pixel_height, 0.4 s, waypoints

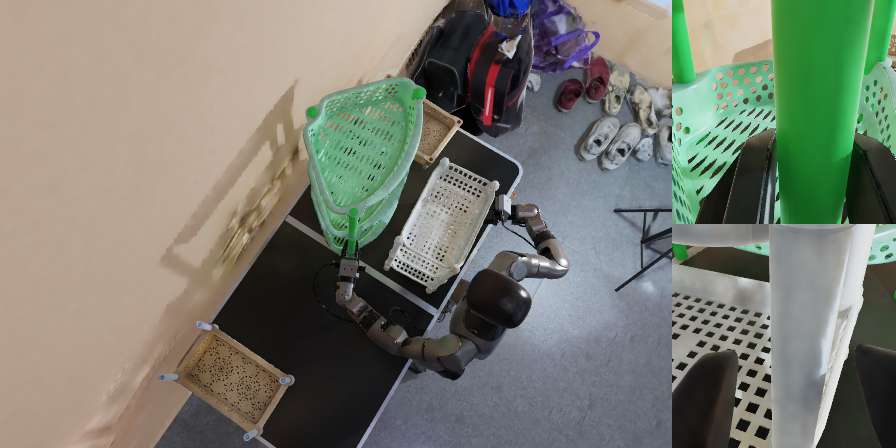R 439 1531 493, -98 18 9, 10 2 100, 44. L 52 1483 376, 12 0 99, 99 0 -12, 22. Camera 1669, 0 96 28, 100 0 0

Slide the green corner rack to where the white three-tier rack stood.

R473211138500500500501 L353238186498504499478
